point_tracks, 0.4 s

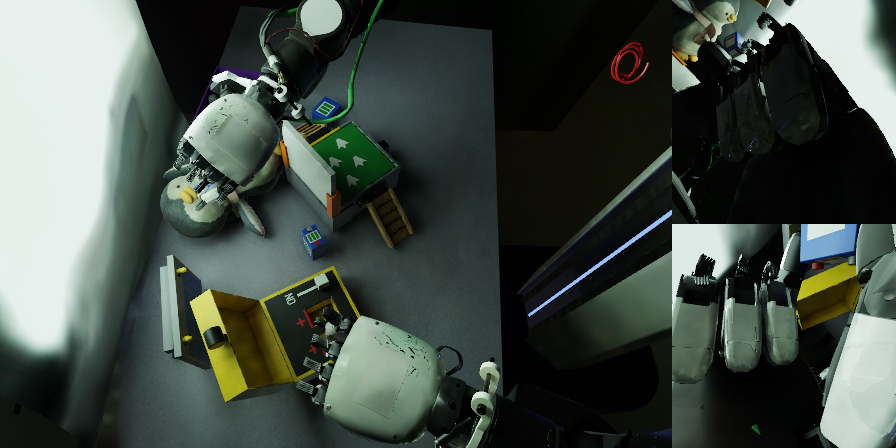R -162 -60 598, -9 64 76, 51 -63 58, 39, tips 41 104 70, 45 41 75, 24 75 5, 38 73 -10, 51 70 -25. L 25 136 480, -6 -36 93, -93 -33 -18, 35, tips 34 -99 76, 37 -39 78, 22 -73 12, 37 -72 -1, 51 -71 -14. Camera 678, 0 -46 -89
0: (207.2, 107.9, 0.506)
1: (205.0, 193.2, 0.581)
2: (233.4, 169.1, 0.615)
3: (0.041, 0.104, 0.070)
4: (0.045, 0.041, 0.075)
5: (0.024, 0.075, 0.005)
6: (0.038, 0.073, -0.010)
7: (0.051, 0.070, -0.025)
10: (373.4, 432.6, 0.368)
11: (335.5, 338.9, 0.475)
12: (380.8, 352.6, 0.485)
13: (0.034, -0.099, 0.076)
14: (0.037, -0.039, 0.078)
15: (0.022, -0.073, 0.012)
16: (0.037, -0.072, -0.001)
17: (0.051, -0.071, -0.014)

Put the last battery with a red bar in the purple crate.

0: (200.7, 79.2, 0.518)
1: (201.4, 152.0, 0.610)
2: (211.3, 144.5, 0.621)
10: (368.8, 426.0, 0.373)
11: (331.1, 332.6, 0.480)
12: (382.1, 349.4, 0.491)
13: (0.034, -0.099, 0.075)
